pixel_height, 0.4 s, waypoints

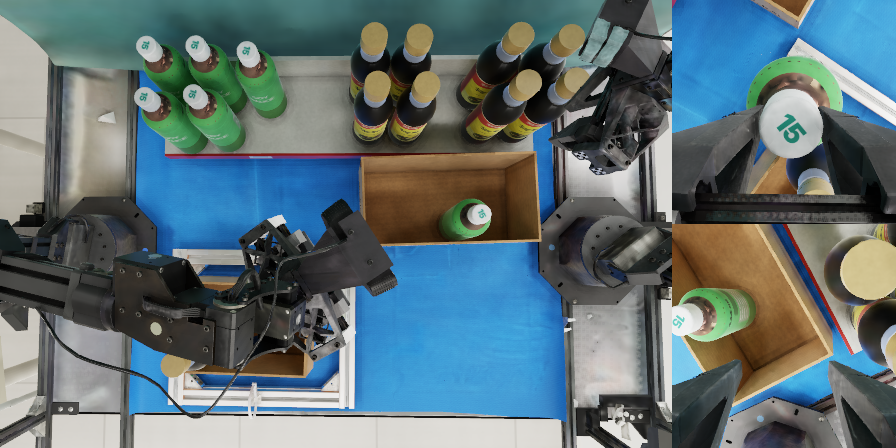R 277 539 160, -37 93 5, 48 14 87, 48. L -28 531 -27, 30 94 18, 54 0 -84, 29. Camera 870, -2 100 6, 100 2 0

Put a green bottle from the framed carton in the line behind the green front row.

R526173305512453527499 L302146313500501501471
